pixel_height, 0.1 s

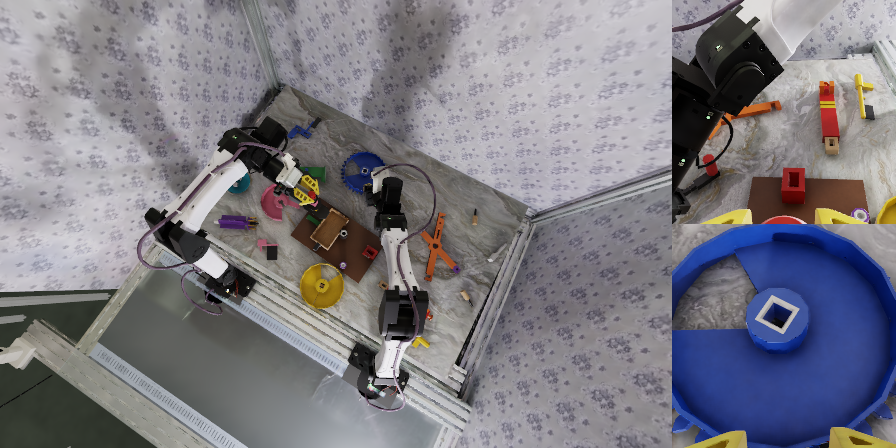R 134 853 337, -14 65 74, 98 0 18, 26. L -60 633 222, 83 25 -50, -52 1 -85, 19. Camera 942, 0 97 23, 100 0 0

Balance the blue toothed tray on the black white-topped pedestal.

R374185088501500500503 L313196308500500500481
